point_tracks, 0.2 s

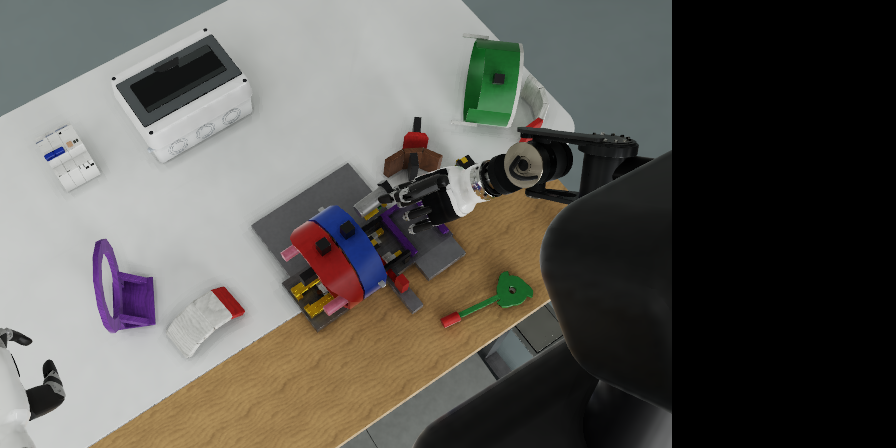R 66 -38 1177, -95 -27 -12, -7 -19 98, 22, tips -110 116 151, -124 163 166, -106 114 121, -122 112 104, -143 110 95. L -343 149 903, 30 -40 86, -66 -74 -11, 27, tips 48 113 187, 51 175 197, 52 125 145, 71 130 131, 93 133 126. Camera 1173, 0 -42 -91
0: (454.6, 220.4, 1.192)
1: (381.6, 200.7, 1.157)
2: (378.1, 196.2, 1.198)
3: (-0.110, 0.116, 0.151)
4: (-0.124, 0.163, 0.166)
5: (-0.106, 0.114, 0.121)
6: (-0.122, 0.112, 0.104)
7: (-0.143, 0.110, 0.095)
10: (-35.7, 417.4, 0.800)
11: (23.9, 338.3, 0.901)
12: (52.8, 367.9, 0.906)
13: (0.048, 0.113, 0.187)
14: (0.051, 0.175, 0.197)
15: (0.052, 0.125, 0.145)
16: (0.071, 0.130, 0.131)
17: (0.093, 0.133, 0.126)

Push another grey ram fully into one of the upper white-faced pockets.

0: (448.0, 225.3, 1.190)
1: (374.6, 202.3, 1.164)
2: (372.9, 200.3, 1.184)
3: (-0.111, 0.116, 0.151)
10: (-35.7, 417.3, 0.800)
11: (23.1, 337.4, 0.900)
12: (53.6, 368.7, 0.906)
